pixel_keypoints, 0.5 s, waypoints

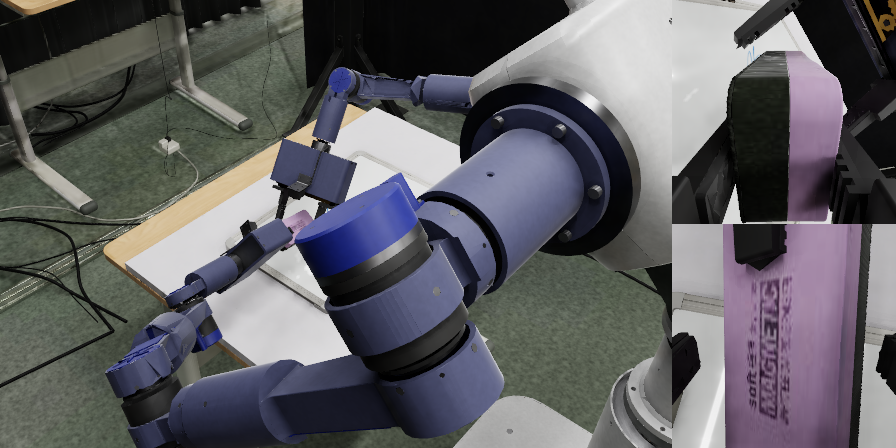R -77 -1 1373, -31 94 11, -86 -33 38, 71. L -101 25 1339, 49 -30 82, 64 -52 -57, 27. Camera 1030, 0 -76 -65

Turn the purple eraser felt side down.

R480411500474507504448492496 L409551499448506504445531495
